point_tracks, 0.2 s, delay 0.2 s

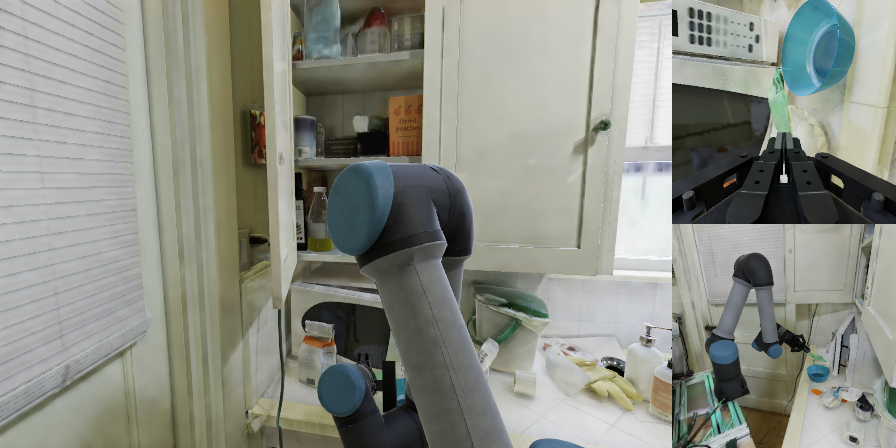R 77 375 777, 25 39 89, -4 92 -39, 1. Camera 579, 0 -99 -12
0: (358.9, 383.3, 0.670)
1: (368.1, 376.1, 0.781)
2: (368.1, 385.9, 0.773)

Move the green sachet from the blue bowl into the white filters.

0: (365.9, 394.6, 0.670)
1: (355.7, 380.3, 0.787)
2: (357.0, 389.4, 0.781)
